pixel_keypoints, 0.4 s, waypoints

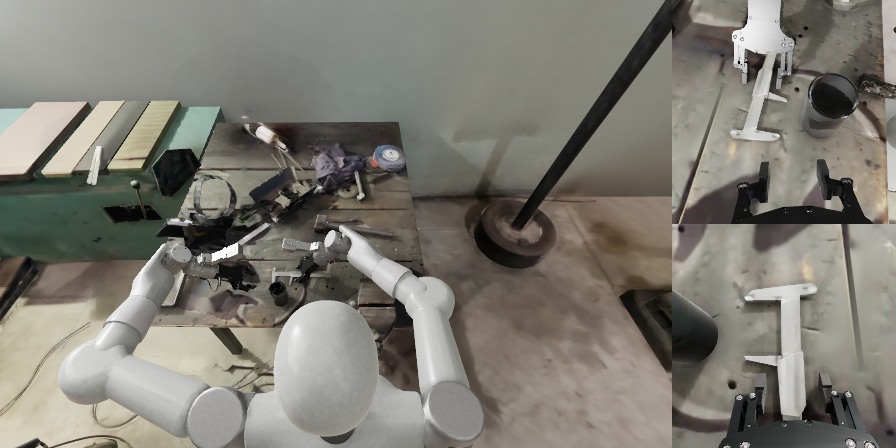R -139 184 1212, -60 48 64, 3 -79 61, 48. L -292 191 1110, 71 32 63, 20 77 -61, 45. Camera 1081, -2 -62 -79

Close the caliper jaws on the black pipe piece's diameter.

R482552493462585490464557496 L383571500416597497415569503
